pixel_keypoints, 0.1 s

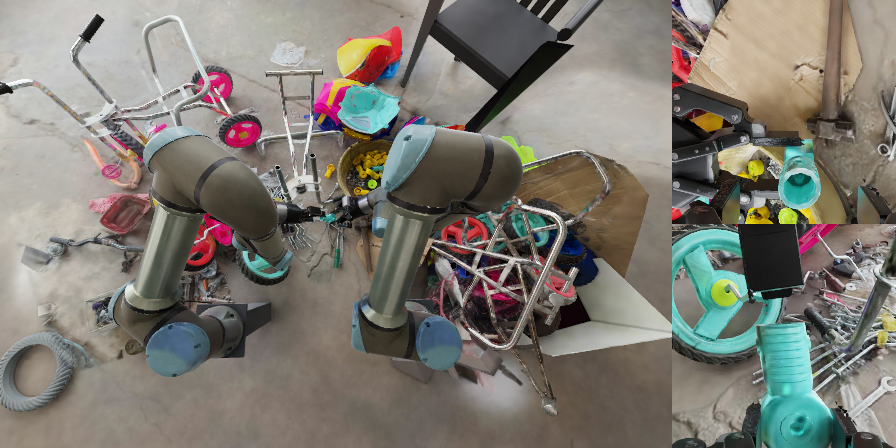R -10 -26 1027, -70 26 67, -4 -94 33, 42. L -74 -29 975, 70 7 71, -70 26 66, 70. Camera 1290, 1 -23 -97

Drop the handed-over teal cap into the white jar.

R518478500498495506498487494 L460486509478494504490486513
